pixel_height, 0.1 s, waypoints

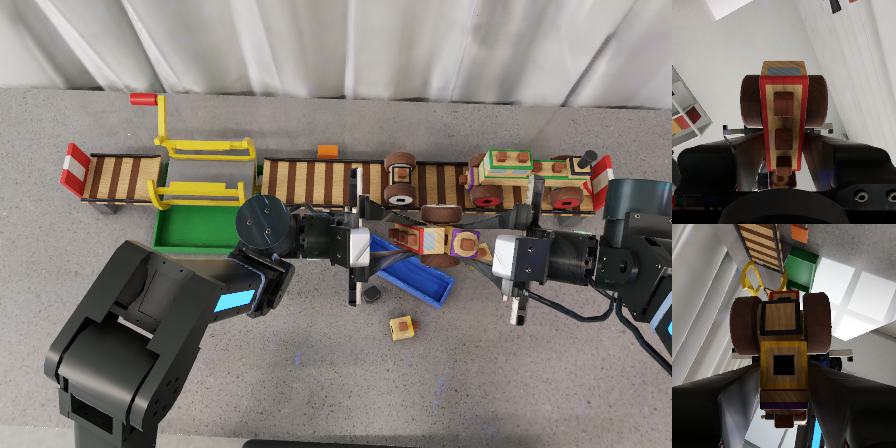R 147 574 178, -87 41 28, -10 41 -91, 31. L 95 589 188, 100 -6 -3, 1 -43 90, 31. Camera 845, -1 94 33, 100 1 0

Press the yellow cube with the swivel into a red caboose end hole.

R458241271502488510470 L415235256499497500469
